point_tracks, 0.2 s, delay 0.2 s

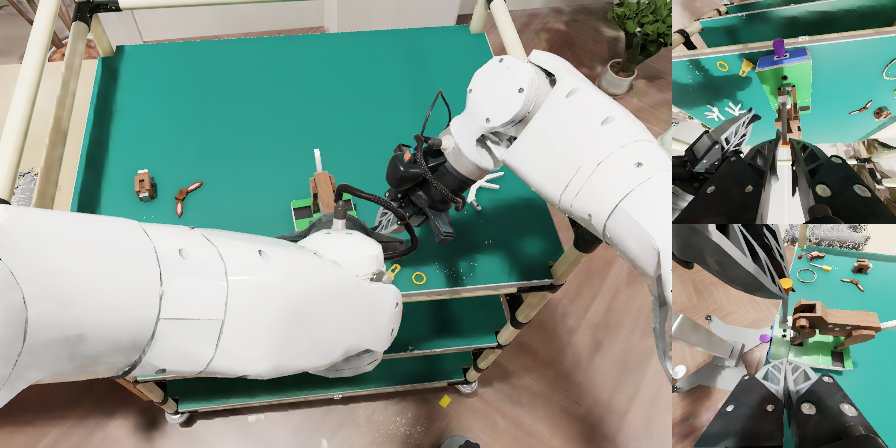R 56 12 729, -55 57 61, -31 -82 49, 0. L 3 1 670, -1 -24 97, -100 -1 -1, 12. Camera 746, 1 -51 -86
0: (435.0, 178.6, 0.656)
1: (379.5, 238.7, 0.724)
2: (374.5, 226.8, 0.734)
10: (339.6, 252.6, 0.553)
11: (325.8, 224.3, 0.670)
12: (350.7, 224.6, 0.670)

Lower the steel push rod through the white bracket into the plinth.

0: (435.3, 178.7, 0.656)
1: (379.7, 238.7, 0.724)
2: (374.7, 226.7, 0.734)
10: (339.3, 262.8, 0.572)
11: (330.3, 233.7, 0.689)
12: (345.7, 233.9, 0.689)
